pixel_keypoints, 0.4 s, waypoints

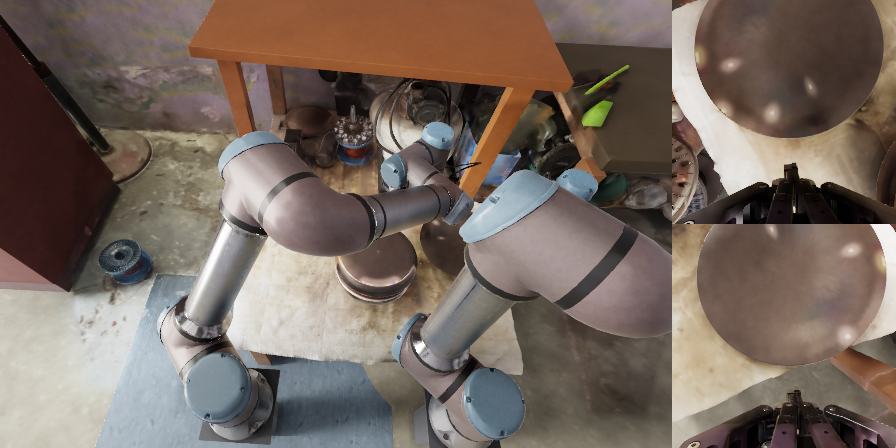R 516 85 1026, -2 56 83, 47 -72 51, 0. L 247 -35 1101, 0 58 82, -47 72 -51, 0. Camera 951, 2 -57 -82

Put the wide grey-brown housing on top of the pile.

R699511505678548504679540504 L588446505578489503582480507
